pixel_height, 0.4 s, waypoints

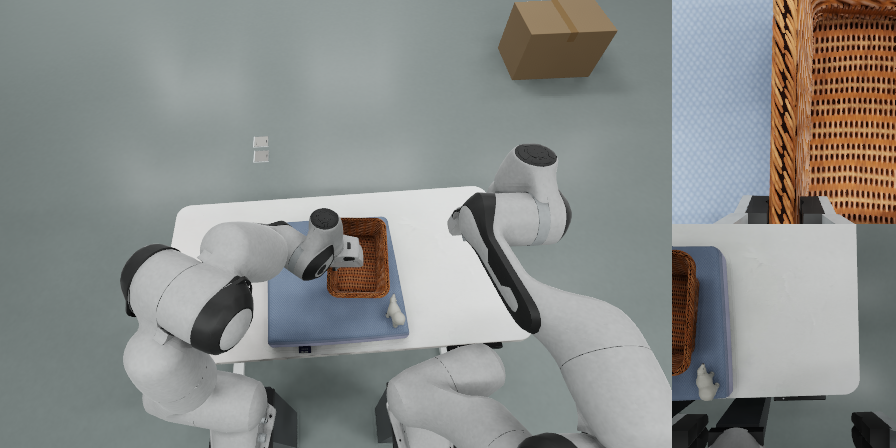R 340 789 454, 0 100 -1, 100 0 5, 77. L -42 1052 500, 1 100 1, 100 -1 -1, 16. Camera 1127, -2 85 53, 100 2 0

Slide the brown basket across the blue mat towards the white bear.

R486236338501500501499 L331268077499501501496
